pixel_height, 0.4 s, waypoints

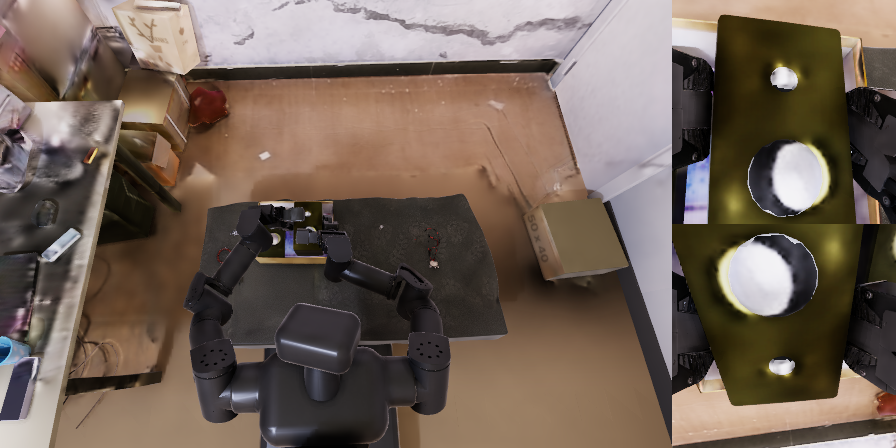R -36 1309 493, -16 79 59, 8 -59 80, 0. L -174 1313 496, 28 93 23, 3 23 -97, 0. Camera 1437, 1 94 35, 100 -1 0

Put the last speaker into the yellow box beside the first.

R318227097500495503500 L298225093500502492500
